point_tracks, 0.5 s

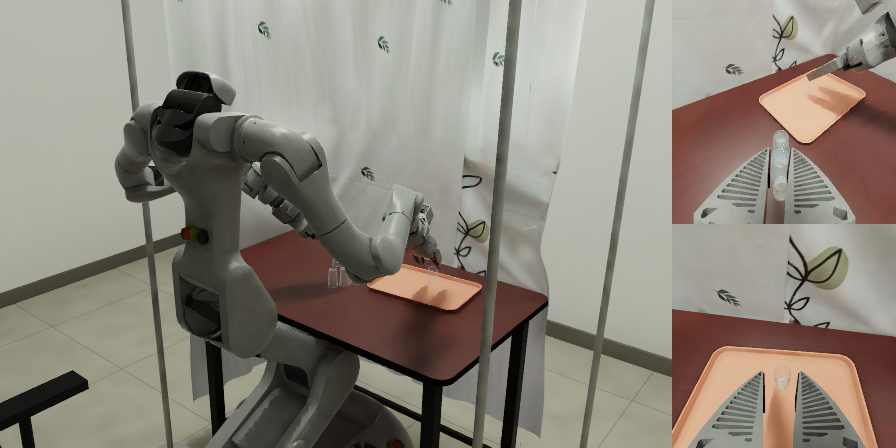R 280 116 2027, 35 46 82, 87 18 -47, 43. L 5 76 2041, 69 60 41, 25 33 -91, 25. Camera 890, 0 -94 -34
0: (420.1, 245.4, 1.929)
1: (420.2, 260.7, 2.042)
2: (439.9, 265.0, 2.012)
10: (309.5, 225.5, 1.991)
11: (339.6, 252.3, 2.020)
12: (335.7, 246.8, 2.061)

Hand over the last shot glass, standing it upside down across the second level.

0: (420.8, 246.4, 1.935)
1: (421.0, 261.5, 2.048)
2: (440.7, 265.8, 2.018)
10: (309.7, 225.8, 1.991)
11: (339.7, 252.4, 2.021)
12: (336.0, 247.1, 2.061)
